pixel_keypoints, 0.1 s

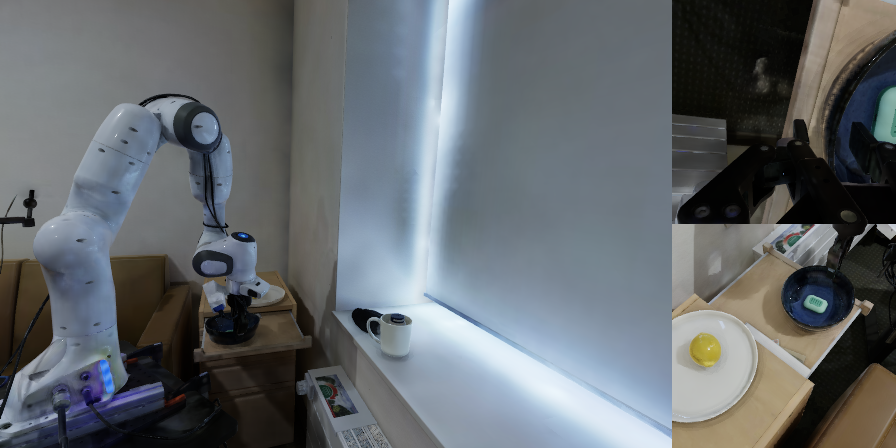R -322 357 1090, -14 93 34, -46 -37 81, 39. Camera 568, 2 -99 -13

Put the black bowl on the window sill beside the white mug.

R404620507405673510401658503
